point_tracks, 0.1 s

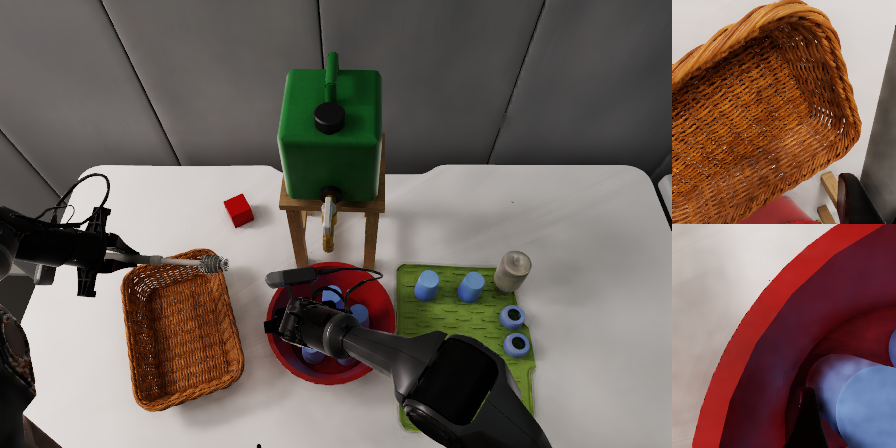R -52 175 898, -3 15 99, 99 -15 5, 55. L -358 61 839, 44 23 87, 7 -97 22, 14. Camera 896, -2 -54 -84
0: (305.9, 321.3, 0.780)
1: (288.2, 321.4, 0.897)
2: (328.0, 315.1, 0.900)
10: (65.5, 245.7, 0.735)
11: (131.1, 249.1, 0.843)
12: (127.8, 268.8, 0.835)

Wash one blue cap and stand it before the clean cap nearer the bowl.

0: (304.6, 319.5, 0.783)
1: (285.5, 318.3, 0.899)
2: (325.3, 312.1, 0.904)
10: (65.6, 245.8, 0.735)
11: (130.4, 253.3, 0.841)
12: (128.5, 264.7, 0.837)
